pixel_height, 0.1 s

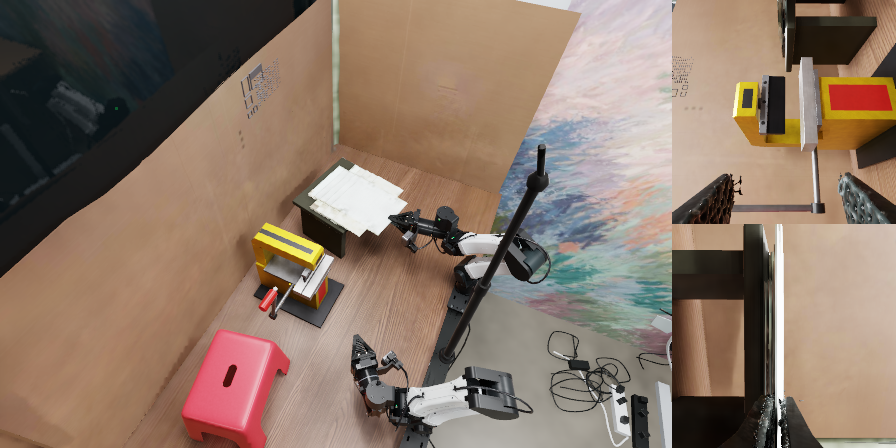R 197 1140 909, -96 0 30, 0 -100 0, 2. L 63 1157 463, -26 0 96, 2 100 0, 54. Camera 1367, 0 79 61, 100 0 0

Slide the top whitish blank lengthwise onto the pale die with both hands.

R393216238501503500498 L357343210500500500499
